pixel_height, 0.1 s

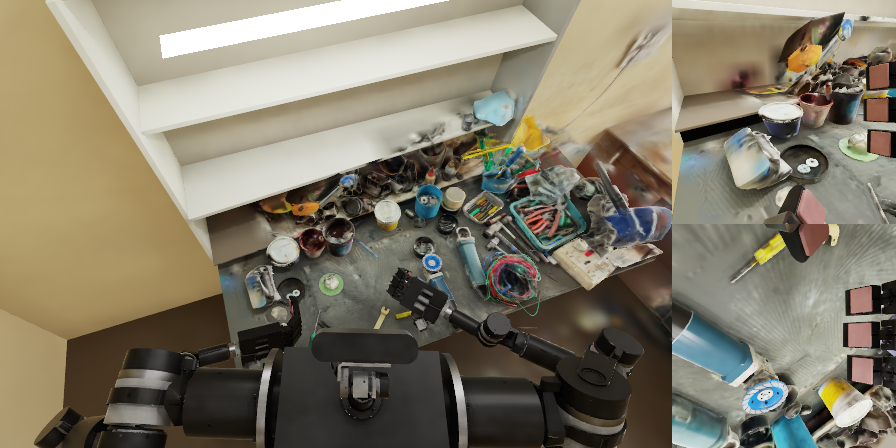R 242 1336 532, -67 74 -6, -14 -5 99, 66, tips -27 91 161, -18 158 183, -23 181 160, -20 201 132. L -254 1281 429, 28 95 15, -60 29 -75, 86, tips -28 -95 161, 1 -187 192, -7 -209 166, -7 -227 136. Camera 1467, -2 84 55, 100 2 0

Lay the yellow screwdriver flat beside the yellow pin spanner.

R410299138499500501498i499498499m499498499r499498499 L271323185500500500499t500500500i501499500r501499500
